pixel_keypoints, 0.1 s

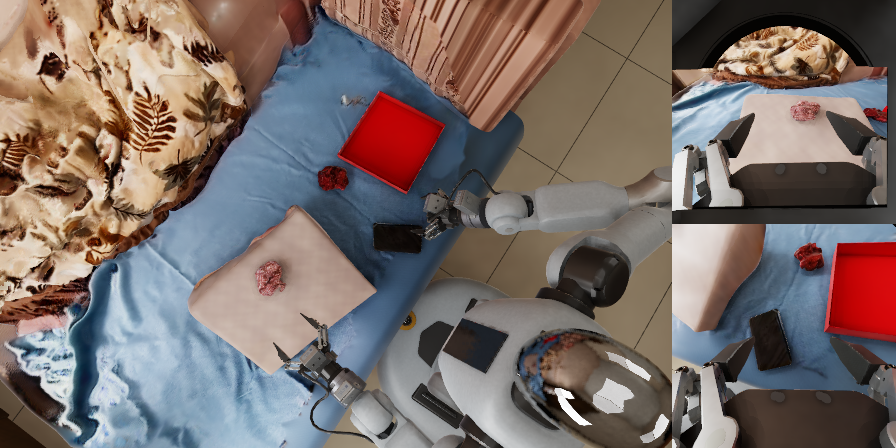R 226 -26 1417, -59 0 81, 32 -92 24, 98. L -122 261 1264, -71 -60 37, 67 -73 11, 98. Camera 1517, 0 -17 -99

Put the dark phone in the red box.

R609497508575530511581471507
